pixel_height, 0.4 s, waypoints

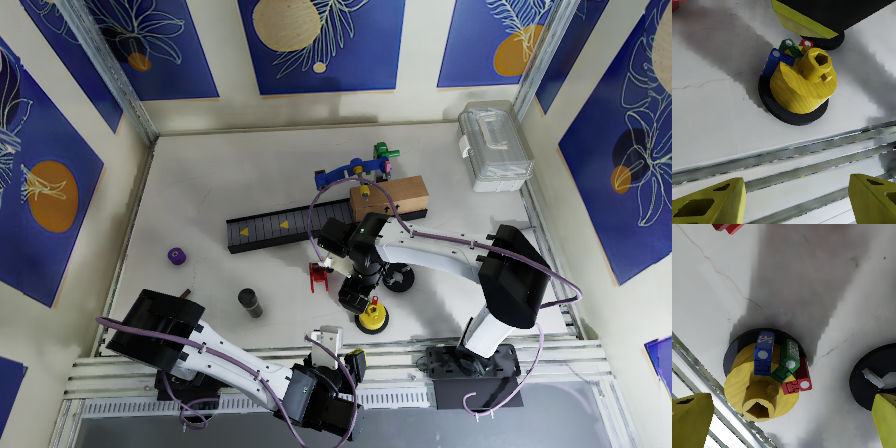R 38 845 351, -2 100 2, 46 -1 89, 81. L -5 860 213, 41 60 69, 90 -38 -21, 50. Camera 941, -3 85 53, 100 3 0

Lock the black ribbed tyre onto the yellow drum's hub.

R395265103499451498512 L346352081
